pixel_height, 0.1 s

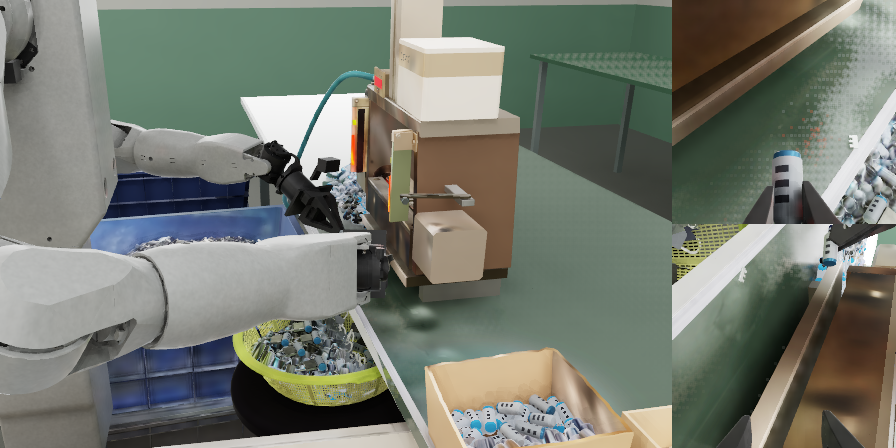R 50 443 994, 8 37 92, 2 -93 37, 32. L 2 466 1202, 64 46 -61, -63 -15 -76, 13. Camera 527, 0 35 93, 100 0 0

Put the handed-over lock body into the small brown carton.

R368262082499501499501 L345239068490510498487
